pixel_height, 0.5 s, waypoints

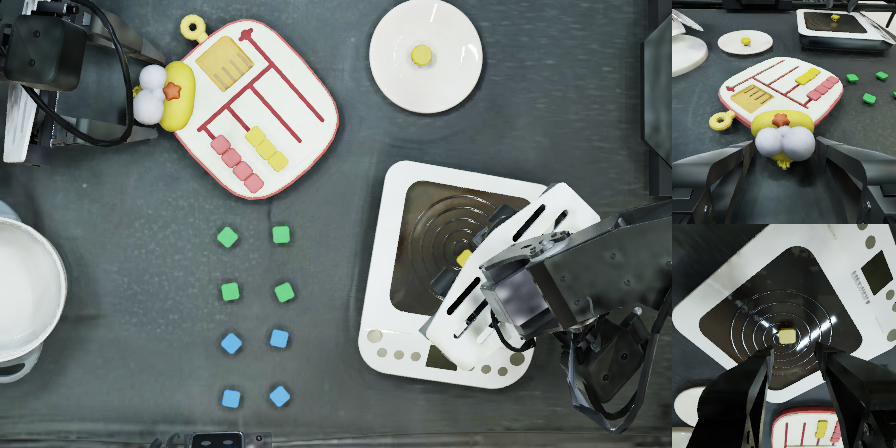R 202 818 -34, -3 100 -1, -69 -3 -72, 31. L -59 866 105, 87 47 -15, -14 -5 -99, 53. Camera 884, 11 99 0, 99 -11 0

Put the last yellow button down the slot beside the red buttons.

R470262055501499497501 L146094017500500500461
